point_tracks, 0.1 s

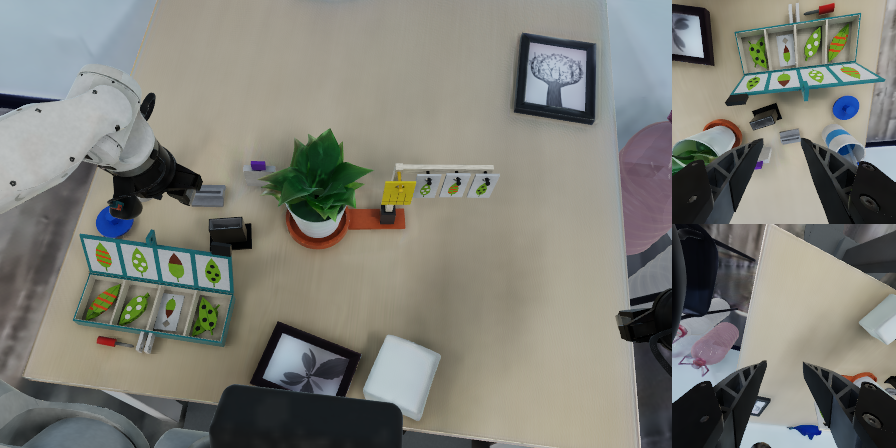R 409 120 799, -8 11 99, -98 19 -10, 43. L -253 -45 911, 6 34 94, -97 -22 14, 46. Camera 988, 0 -43 -90
0: (697.7, 316.3, 0.680)
1: (658.3, 307.4, 0.802)
2: (615.3, 317.0, 0.796)
10: (144.2, 161.6, 0.799)
11: (153.2, 190.8, 0.916)
12: (192.5, 199.7, 0.907)

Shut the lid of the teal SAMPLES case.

0: (697.5, 316.1, 0.680)
1: (657.9, 307.4, 0.802)
2: (615.4, 316.9, 0.796)
10: (153.6, 163.4, 0.801)
11: (158.9, 196.0, 0.916)
12: (199.2, 204.5, 0.908)
